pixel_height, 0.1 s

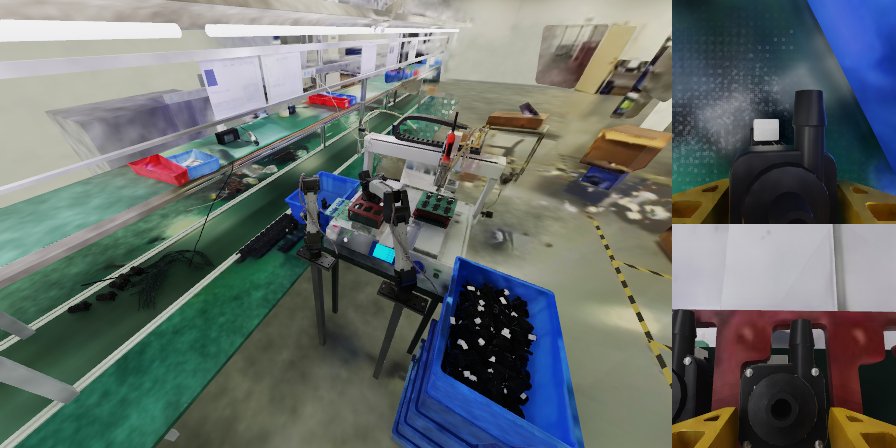R 218 755 1115, 32 75 58, 88 0 -48, 39. L -159 991 1122, -15 86 48, 81 -17 56, 41. Camera 1052, 0 64 77, 100 0 0

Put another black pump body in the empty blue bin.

R373199304499499500488 L311229071501501500485
